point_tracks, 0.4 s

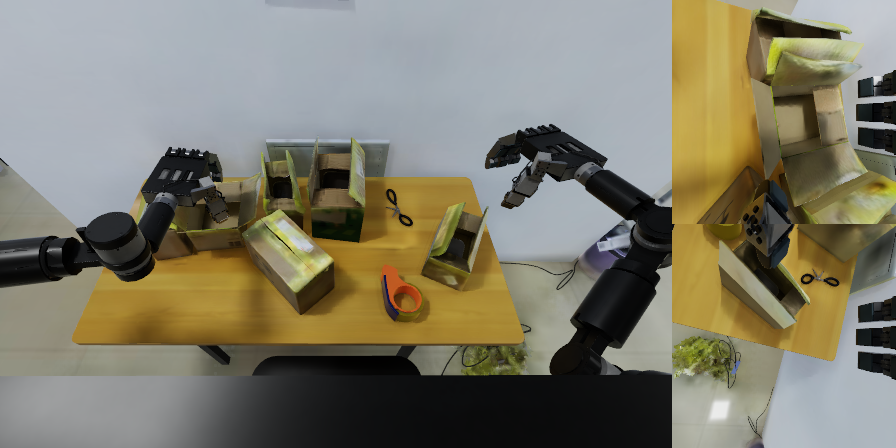R 426 -85 784, -7 71 70, -40 62 -68, 114, tips -111 -40 144, -162 -174 131, -136 -195 131, -109 -214 123. L -315 -49 823, -1 65 76, -61 -60 52, 114, tips -109 43 144, -160 173 129, -134 194 129, -107 213 121. Base. Head 0 54. Camera 860, 0 -58 -81
0: (534.1, 146.0, 0.701)
1: (510.3, 175.1, 0.830)
2: (508.7, 205.1, 0.739)
3: (-0.111, -0.040, 0.144)
4: (-0.162, -0.174, 0.131)
5: (-0.136, -0.195, 0.131)
6: (-0.109, -0.214, 0.123)
10: (198.5, 168.3, 0.732)
11: (203.1, 190.7, 0.857)
12: (224.6, 220.5, 0.788)
13: (-0.109, 0.043, 0.144)
14: (-0.160, 0.173, 0.129)
15: (-0.134, 0.194, 0.129)
16: (-0.107, 0.213, 0.121)
base: (0.000, 0.000, 0.000)
head: (0.000, 0.948)

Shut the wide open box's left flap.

0: (534.2, 146.0, 0.701)
1: (510.3, 175.1, 0.830)
2: (508.7, 205.1, 0.739)
3: (-0.112, -0.040, 0.144)
10: (197.8, 170.0, 0.734)
11: (202.3, 192.2, 0.859)
12: (223.8, 222.0, 0.790)
13: (-0.109, 0.044, 0.143)
14: (-0.159, 0.172, 0.129)
16: (-0.107, 0.212, 0.122)
head: (0.000, 0.946)
